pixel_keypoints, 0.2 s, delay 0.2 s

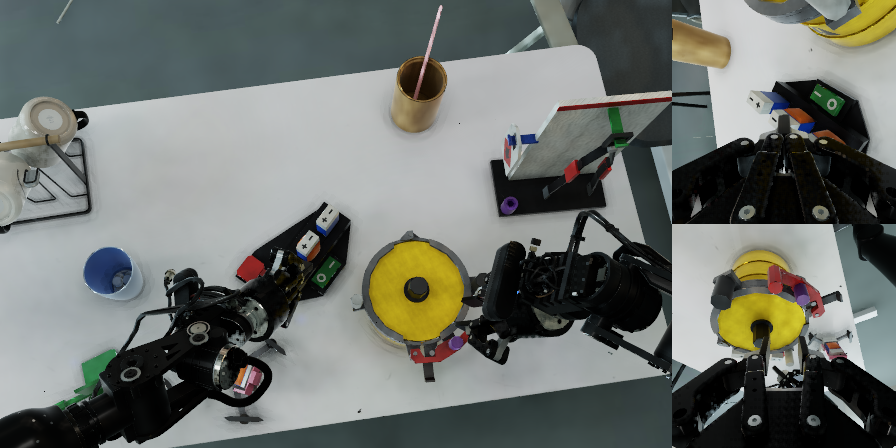R 177 120 983, -43 18 88, -32 89 -34, 32. L -48 65 1108, 41 -36 83, -6 90 42, 0. Camera 1219, 0 -27 -96

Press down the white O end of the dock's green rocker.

R684649509632633508625684511 L440623508477583509478566510
